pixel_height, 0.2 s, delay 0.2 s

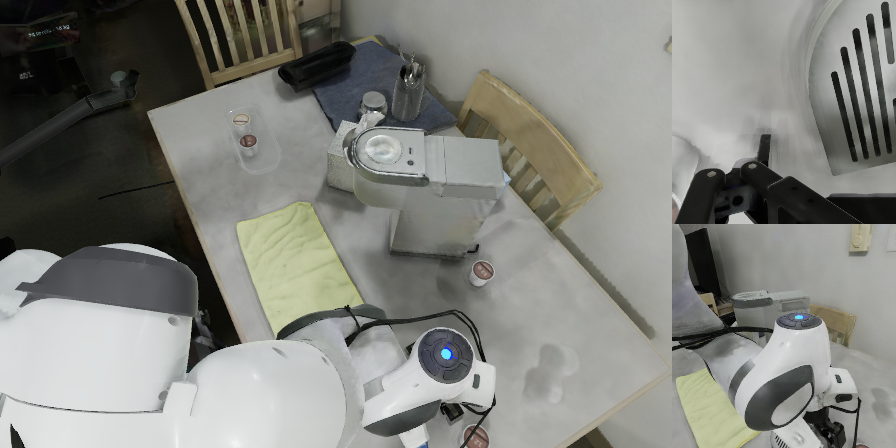R 186 885 162, 14 99 7, -46 0 89, 89. Camera 888, 0 86 52, 100 0 0

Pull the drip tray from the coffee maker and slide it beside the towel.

R420392011499499503500
